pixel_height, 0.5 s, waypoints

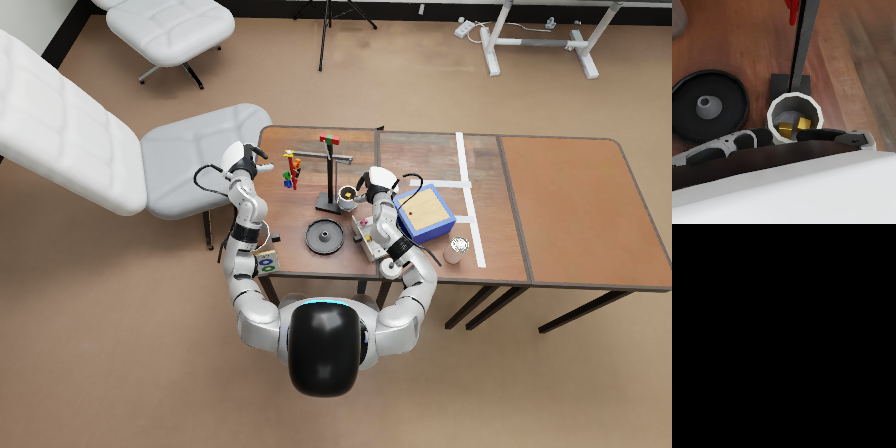R 67 946 636, -63 75 19, 23 -5 97, 20, tips -19 118 168, -20 150 172, -20 111 95, -39 113 88, -57 125 83. L -192 839 675, 62 64 45, -55 -5 83, 21, tips 5 118 168, 5 151 171, 13 112 98, 34 115 95, 53 125 92. Camera 1067, 0 87 49, 100 0 0

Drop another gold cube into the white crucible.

R362197126500497500508t500501500i500500500l500500500 L268161227500500500505t500501500i500500500
